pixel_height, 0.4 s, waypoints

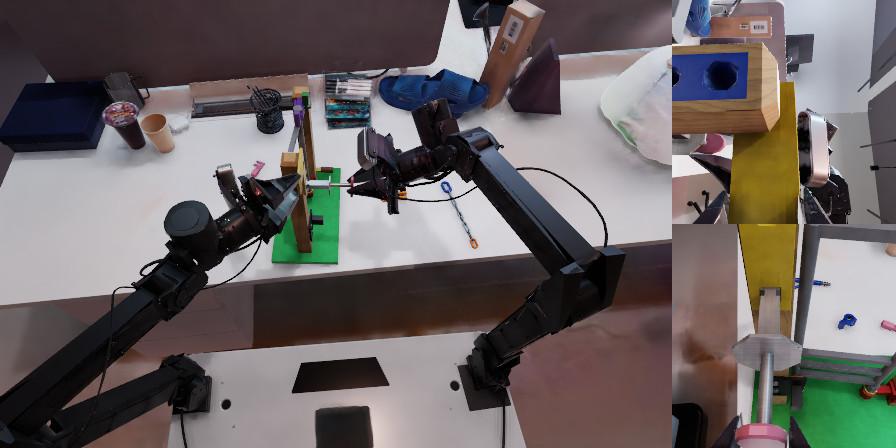R 23 599 453, -87 48 3, 2 -1 100, 20. L -80 528 399, 72 1 69, -1 -100 2, 33. Camera 863, -2 85 52, 100 2 0

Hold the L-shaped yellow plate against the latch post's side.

R349185264500500500480 L294186335500500500467
